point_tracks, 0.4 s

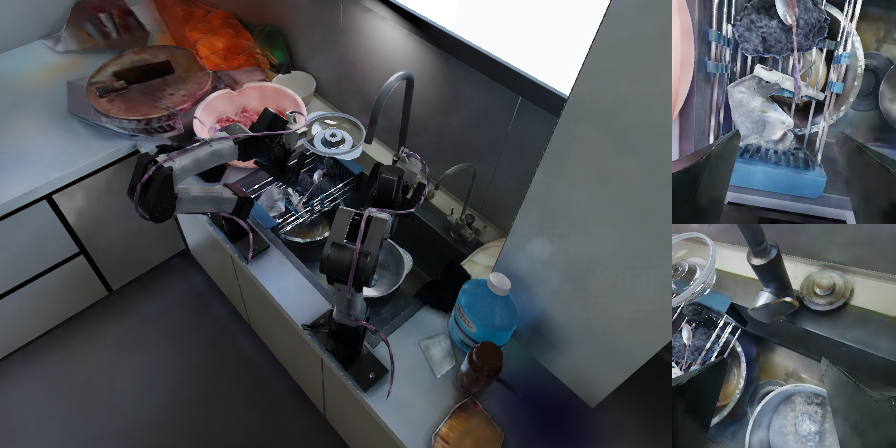R 146 -89 1348, 26 -47 84, 89 45 -3, 87. L -145 -138 1435, 40 13 91, 75 52 -40, 86. Camera 1328, 0 -62 -78
0: (382.4, 210.7, 1.247)
1: (372.9, 181.6, 1.350)
2: (409.0, 199.4, 1.346)
10: (262.0, 165.2, 1.326)
11: (298.2, 184.3, 1.414)
12: (271.3, 166.1, 1.457)

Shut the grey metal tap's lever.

0: (377.0, 216.8, 1.245)
1: (368.1, 188.0, 1.349)
2: (403.9, 206.4, 1.346)
10: (262.0, 165.2, 1.326)
11: (298.3, 184.4, 1.414)
12: (271.3, 166.1, 1.457)
